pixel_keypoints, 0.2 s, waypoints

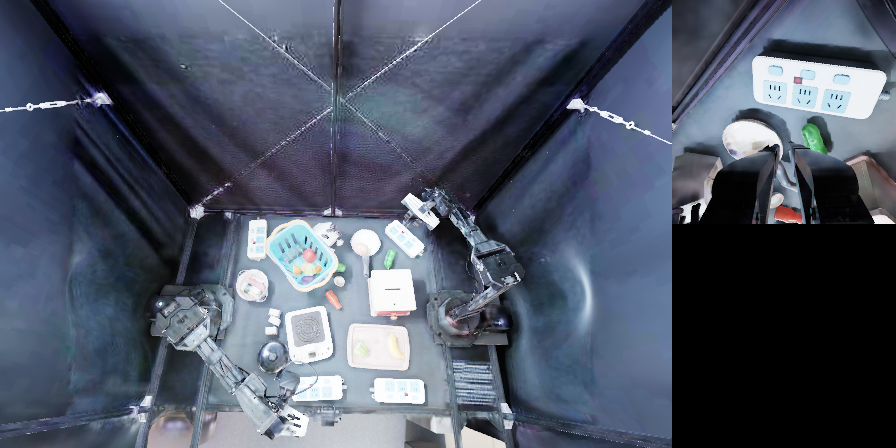R 275 -1 1247, -33 46 83, 70 71 -12, 6. L -144 557 913, 5 49 87, -97 -20 17, 62. Camera 1253, 2 -44 -90

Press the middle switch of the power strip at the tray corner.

R590485555572503550575507551 L441794500436784501464799499
